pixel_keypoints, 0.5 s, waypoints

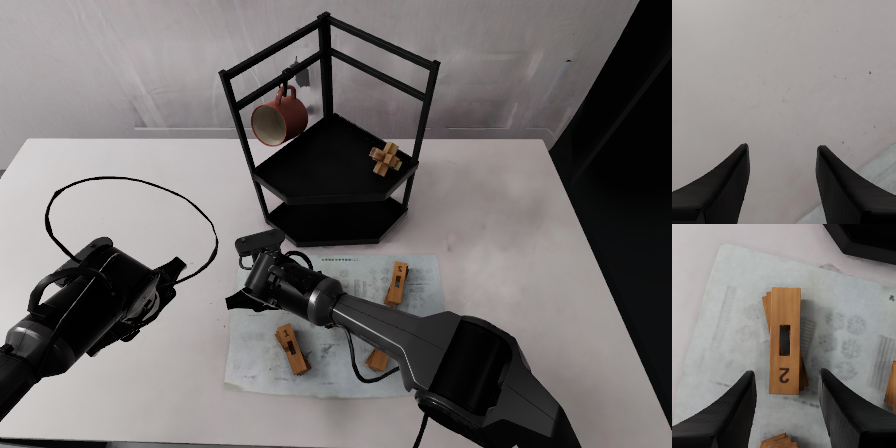R -109 124 703, -11 20 98, 96 -25 15, 41. L -303 133 593, -33 31 89, 58 -68 45, 43. Camera 715, -1 -57 -82

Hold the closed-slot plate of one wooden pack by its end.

R436608536428614533456604528 L297611500324604498293648502
